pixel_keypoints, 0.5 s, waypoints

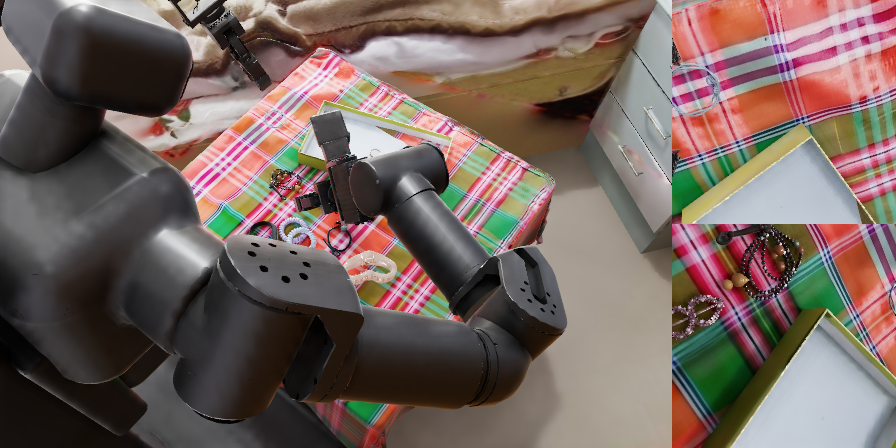R -15 -54 1114, -18 -2 98, 95 -28 17, 65. L -153 -289 1195, 42 55 72, 48 54 -69, 16. Camera 990, 0 -51 -86

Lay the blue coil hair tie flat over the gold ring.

R483515480443530474486497484 L391216500429292498420280502
